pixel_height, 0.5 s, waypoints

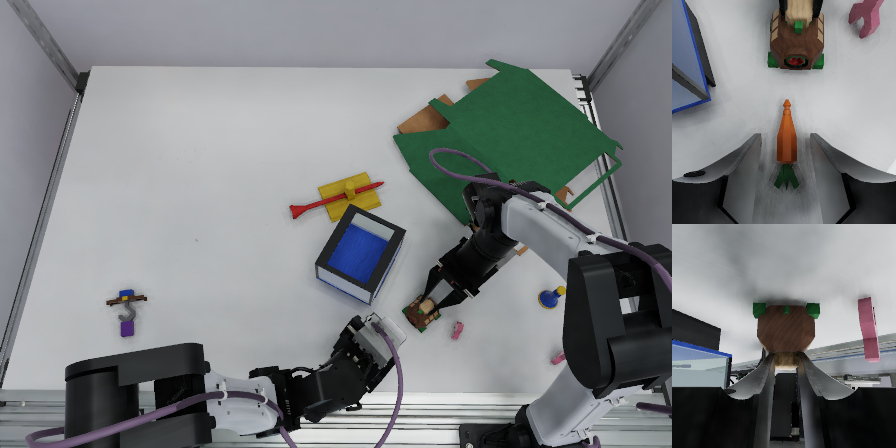R 170 811 227, -33 91 -26, 64 1 -77, 20. L 74 840 156, 66 43 61, 67 1 -74, 36. Camera 860, 0 91 42, 100 0 0

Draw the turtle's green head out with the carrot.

R433300049500500500480 L379346021499501500464
